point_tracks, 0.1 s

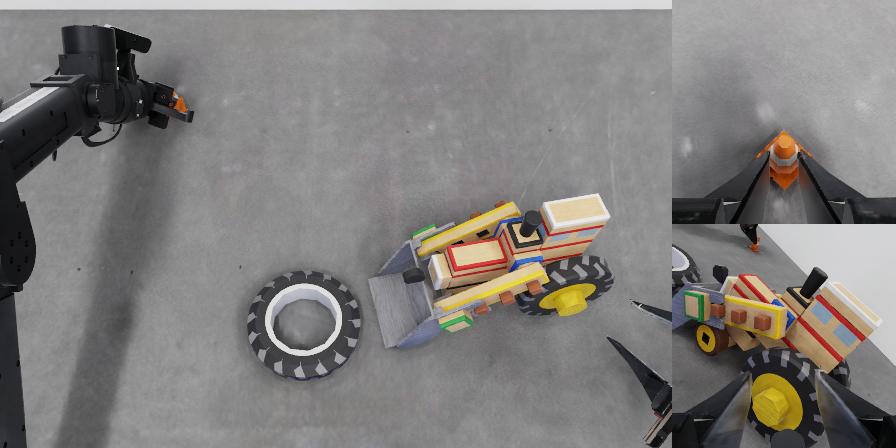R 298 102 604, -65 -50 58, 55 -83 -10, 39. L -258 -189 910, 28 -20 94, 92 35 -20, 17. Camera 716, 1 -51 -86
0: (753.5, 404.1, 0.535)
1: (611.8, 348.3, 0.607)
2: (646.7, 300.9, 0.601)
10: (118.6, 101.0, 0.797)
11: (177.9, 104.6, 0.906)
12: (156.9, 97.0, 0.914)

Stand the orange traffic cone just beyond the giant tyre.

0: (753.5, 404.2, 0.535)
1: (611.9, 348.3, 0.607)
2: (646.6, 301.0, 0.601)
10: (114.8, 94.8, 0.784)
11: (170.8, 97.4, 0.894)
12: (159.4, 93.3, 0.899)
